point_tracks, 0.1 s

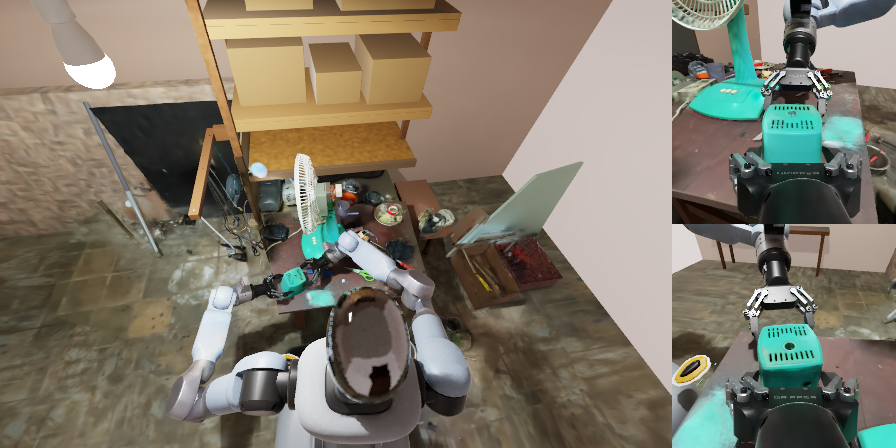R -163 252 1297, -75 59 30, -36 -74 58, 86. L -210 269 1281, 79 -7 61, 48 70 -53, 87. Camera 1216, 2 -62 -78
0: (319.7, 264.5, 1.261)
1: (303.9, 288.9, 1.267)
2: (297.4, 269.3, 1.328)
10: (264.8, 288.9, 1.208)
11: (294.3, 293.1, 1.253)
12: (285.2, 274.0, 1.310)

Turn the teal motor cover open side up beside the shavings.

0: (319.8, 263.9, 1.256)
1: (303.6, 287.6, 1.263)
2: (297.6, 269.2, 1.321)
10: (264.6, 288.5, 1.202)
11: (294.1, 292.1, 1.249)
12: (285.5, 274.2, 1.302)
